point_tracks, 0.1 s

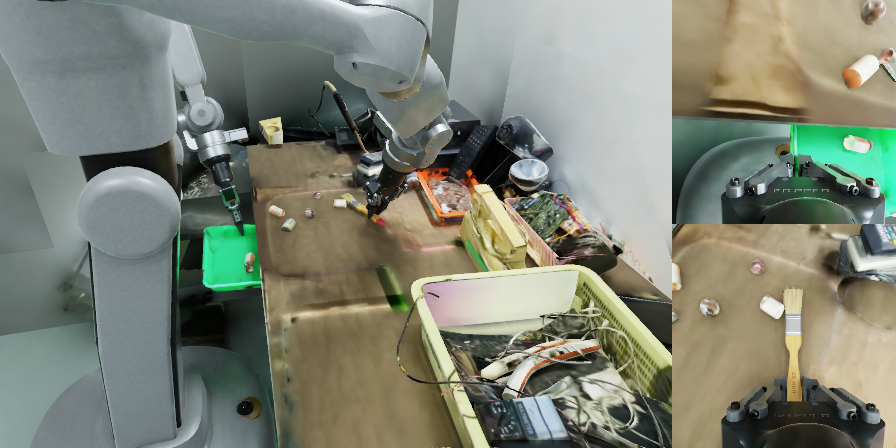R 83 -22 1111, -22 55 80, 86 -28 43, 17. L -225 19 1198, 33 94 1, 16 -4 -99, 5. Camera 600, 0 -84 -54
0: (389.5, 180.5, 1.015)
1: (366.1, 216.3, 1.103)
2: (379.8, 211.8, 1.119)
10: (225.9, 184.6, 1.197)
11: (242.3, 231.6, 1.186)
12: (242.6, 231.8, 1.211)

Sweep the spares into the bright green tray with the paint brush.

0: (369.3, 185.7, 0.994)
1: (350.3, 220.3, 1.087)
2: (358.1, 218.0, 1.095)
10: (225.9, 184.6, 1.197)
11: (242.3, 231.6, 1.189)
12: (242.5, 231.8, 1.208)
